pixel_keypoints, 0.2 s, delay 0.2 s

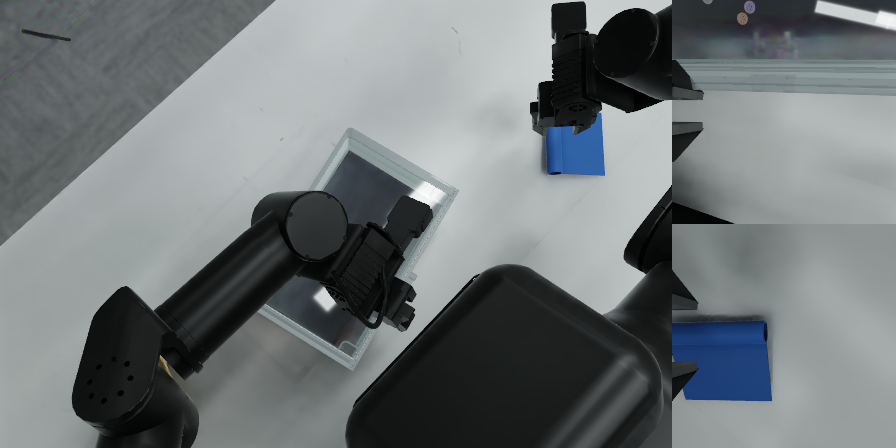R 357 -158 980, 25 17 95, 97 -1 -26, 40. L 90 140 920, 30 44 85, 80 37 -47, 17. Camera 1030, 0 -16 -99

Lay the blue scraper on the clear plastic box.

R730312500704354499740351500 L554606445585657450560638453
